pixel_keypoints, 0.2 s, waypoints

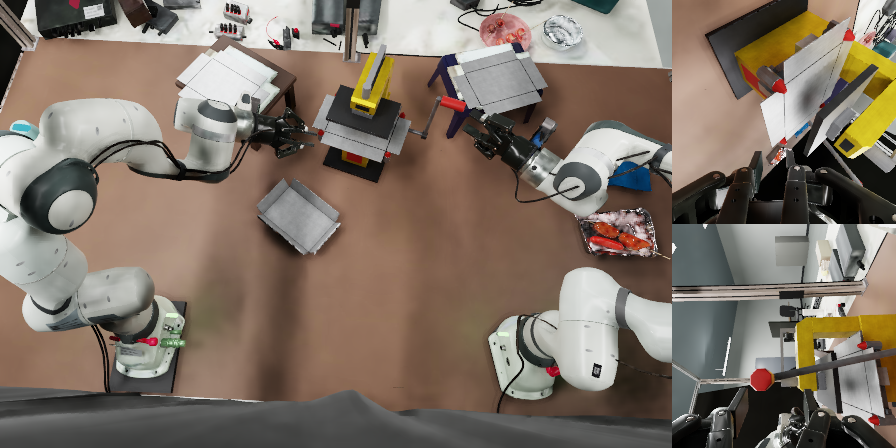R 339 -257 1097, -75 -62 25, -1 39 92, 54. L -71 -234 1199, 87 7 48, 28 -89 -37, 26. Camera 1286, 2 -35 -94

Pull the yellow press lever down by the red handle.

R677374493641320492633344487 L434359498478357496473385499
